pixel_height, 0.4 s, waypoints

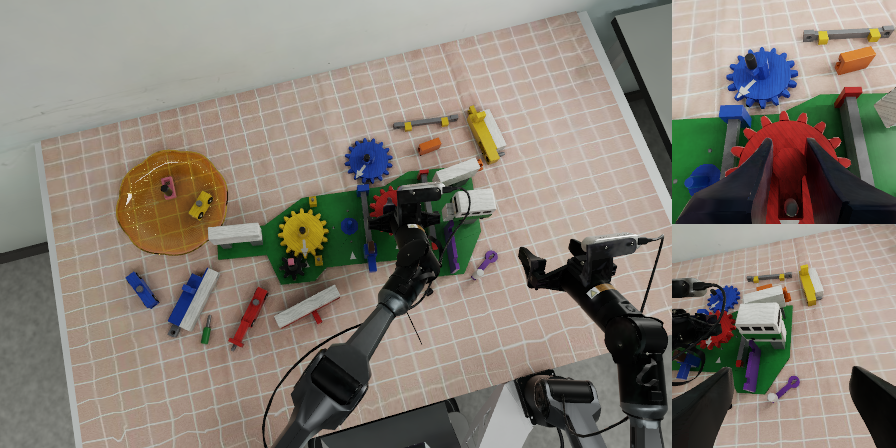R 375 922 197, -22 69 69, 97 14 18, 90. L 131 1089 333, -8 72 69, 100 2 9, 24. Camera 1180, 0 97 26, 100 0 0

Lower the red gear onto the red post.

R549251258500500500500 L398204090503499499476
